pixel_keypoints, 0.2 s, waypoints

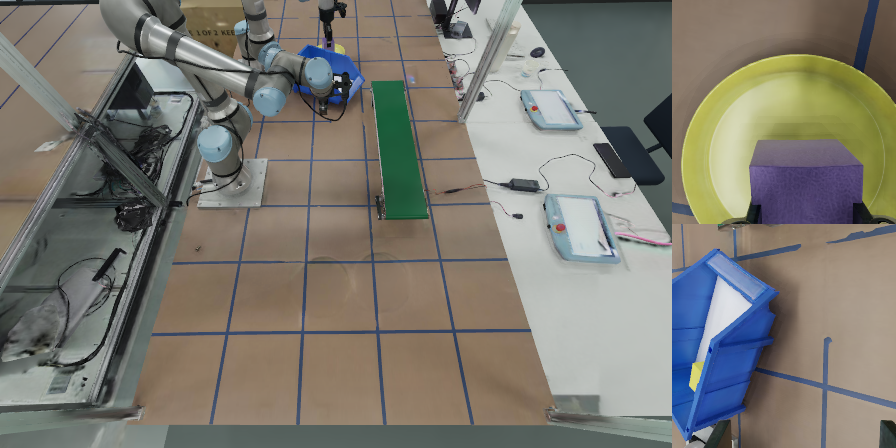R -45 -488 1116, 1 -21 98, 1 98 21, 87. L -43 -980 1575, 2 50 87, 20 85 -49, 50. Camera 967, -2 -50 -87

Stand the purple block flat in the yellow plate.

R486299500488286499489334501 L491197508493236514492232501
